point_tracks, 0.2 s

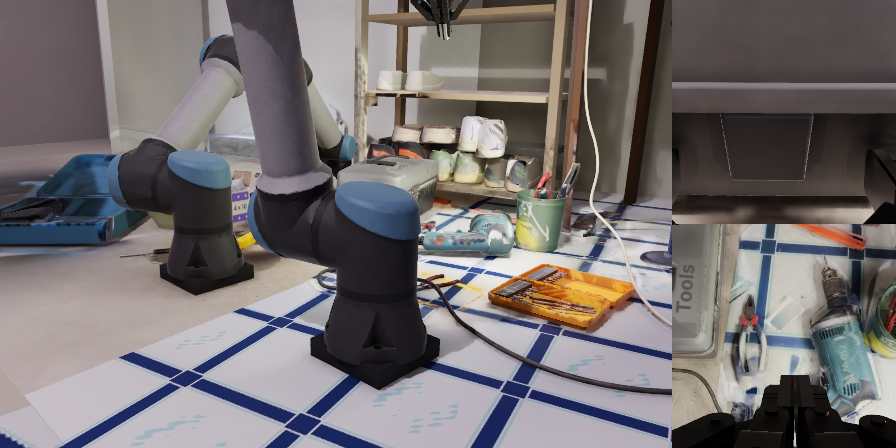R 227 -406 1198, 23 73 65, 89 12 -45, 1. L 108 -105 1780, 75 62 -24, -46 23 -86, 85. Camera 414, 0 -97 -26
0: (438.2, -28.4, 1.121)
1: (439.7, 29.8, 1.203)
2: (449.6, 29.5, 1.194)
10: (341.7, 167.4, 1.809)
11: (363.8, 193.4, 1.735)
12: (377.6, 187.3, 1.825)

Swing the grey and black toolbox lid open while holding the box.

0: (438.2, -28.4, 1.120)
1: (440.0, 29.7, 1.203)
2: (449.3, 29.5, 1.194)
10: (343.4, 167.4, 1.807)
11: (365.2, 193.5, 1.733)
12: (379.3, 187.4, 1.822)
